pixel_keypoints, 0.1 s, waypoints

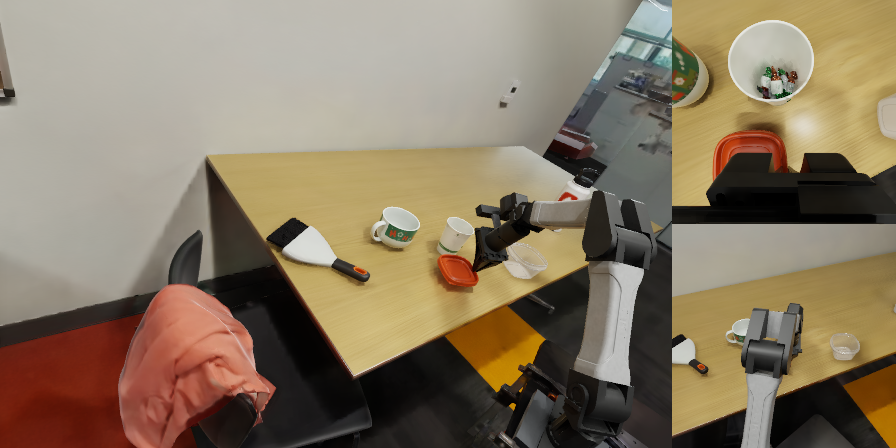R 408 130 1095, -31 45 84, 95 14 27, 6. Camera 656, 28 -78 -56

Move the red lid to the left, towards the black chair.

R666545497635569498640569495
